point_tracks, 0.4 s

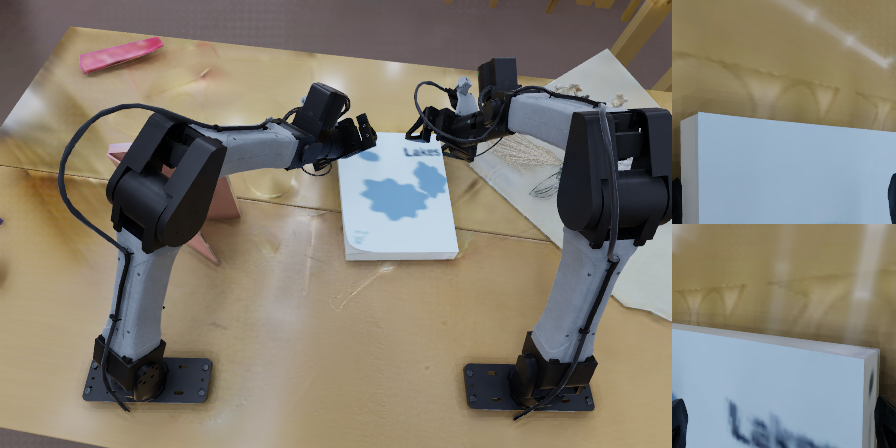R 192 -172 857, -55 5 84, 82 24 52, 95. L 34 -170 867, 47 -16 87, 82 -28 -50, 98. Camera 732, 0 -46 -89
0: (475.1, 128.4, 0.756)
1: (407.6, 132.5, 0.827)
2: (446.1, 151.3, 0.887)
10: (324.1, 143.1, 0.762)
11: (376.4, 133.2, 0.837)
12: (329.5, 154.2, 0.896)

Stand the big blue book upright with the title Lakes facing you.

0: (477.1, 130.1, 0.758)
1: (409.7, 134.8, 0.829)
2: (447.9, 153.8, 0.888)
10: (320.4, 143.0, 0.757)
11: (373.5, 132.9, 0.832)
12: (326.7, 154.1, 0.891)
